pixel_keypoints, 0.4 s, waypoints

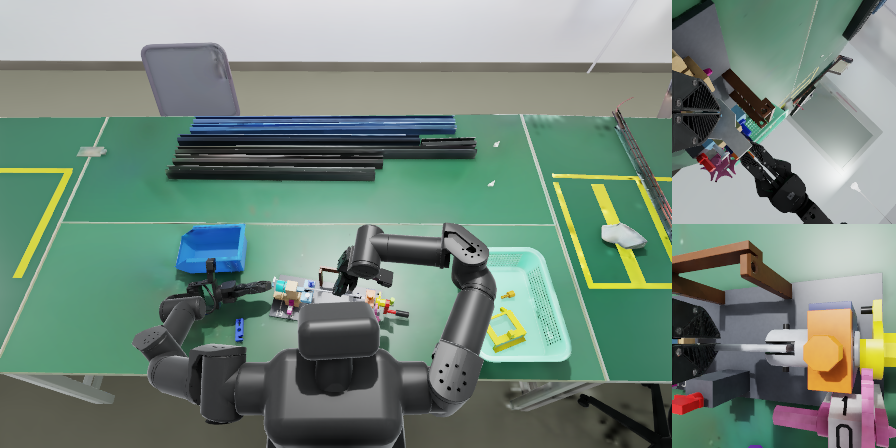R 2 228 1347, -27 48 83, -17 83 -53, 6. L -235 212 1390, 99 -15 8, 11 20 -97, 3. Camera 1384, -1 -54 -84

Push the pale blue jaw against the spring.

R511584506501600504501607507 L399600500433592503433591496
